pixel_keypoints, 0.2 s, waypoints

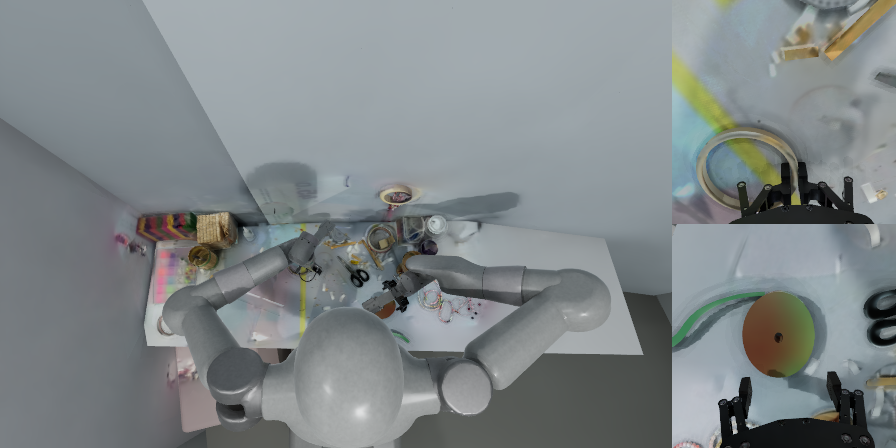R 186 241 1196, -14 41 90, -53 -80 28, 71. L -92 154 1284, 0 32 95, 87 46 -16, 7. Camera 1275, -1 -32 -95

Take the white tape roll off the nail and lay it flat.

R573595519566629513550594513 L471554498478569498470561499
